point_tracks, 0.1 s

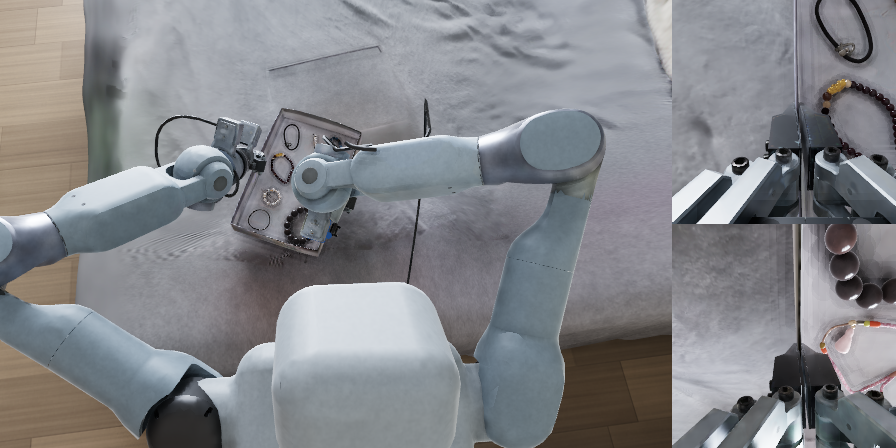R 2 -47 1127, 8 5 100, -95 -31 10, 2. L -168 -156 1162, 19 -24 95, 95 30 -11, 3. Camera 1107, 1 -35 -94
0: (332.1, 196.3, 1.008)
1: (342.0, 203.9, 1.126)
2: (332.3, 200.8, 1.128)
10: (241.3, 160.8, 1.047)
11: (265.3, 155.5, 1.161)
12: (255.9, 152.5, 1.163)

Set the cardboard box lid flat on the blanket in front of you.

0: (332.1, 197.5, 1.013)
1: (341.6, 204.7, 1.132)
2: (332.9, 201.9, 1.134)
10: (241.7, 162.1, 1.053)
11: (265.1, 156.5, 1.166)
12: (256.7, 153.9, 1.168)
